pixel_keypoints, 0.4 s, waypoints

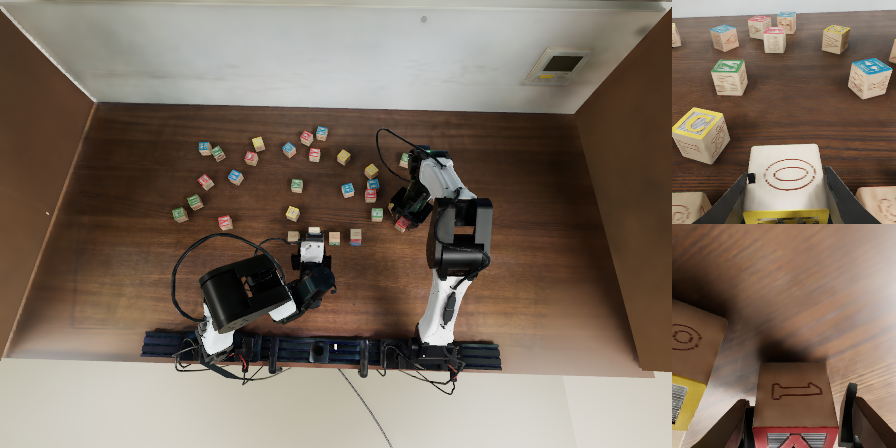R 193 -4 972, -14 54 83, 79 56 -23, 43. L -59 33 927, 2 -82 58, 100 2 0, 30. Camera 933, 0 -36 -93

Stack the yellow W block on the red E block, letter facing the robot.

R581460500557488501577508499 L476579510486521510471520510
